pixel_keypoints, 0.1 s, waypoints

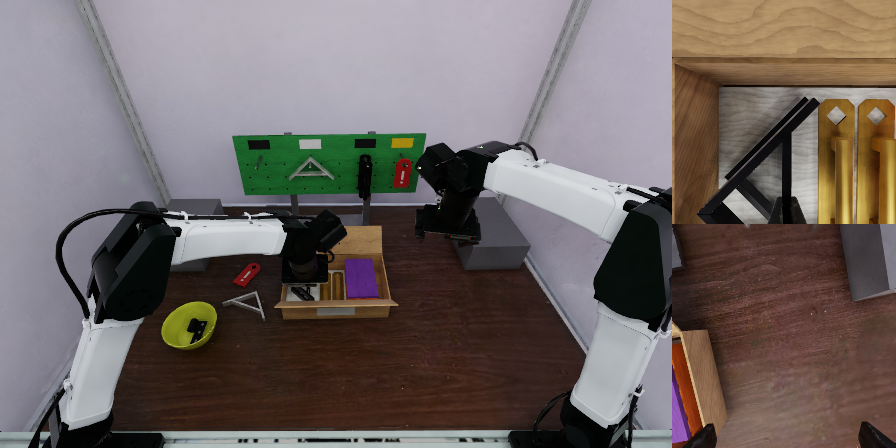R 236 38 709, 6 55 84, 99 10 -14, 84. L -69 138 773, -1 45 89, 100 -2 2, 5. Camera 664, 0 -77 -63

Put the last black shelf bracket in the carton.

R617478500581521499625527501 L469563511477585511470585511
